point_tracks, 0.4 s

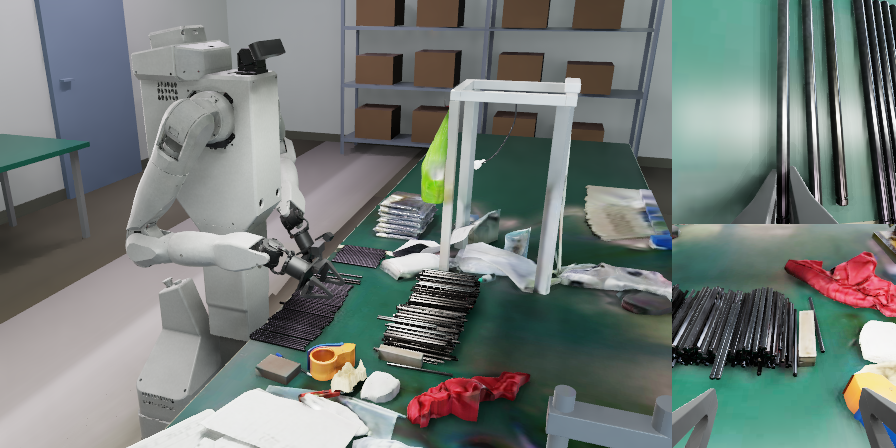R -2 178 1658, 88 45 -18, -35 34 -87, 89. L -56 164 2138, 48 87 -8, -33 9 -94, 7. Camera 903, 0 -94 -34
0: (297.6, 268.4, 1.679)
1: (341.9, 280.1, 1.705)
2: (328.0, 297.4, 1.611)
10: (304.0, 240.6, 2.147)
11: (318.8, 270.8, 2.125)
12: (321.5, 269.5, 2.151)

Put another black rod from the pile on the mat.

10: (304.2, 241.7, 2.145)
11: (318.6, 272.0, 2.116)
12: (322.7, 270.1, 2.153)
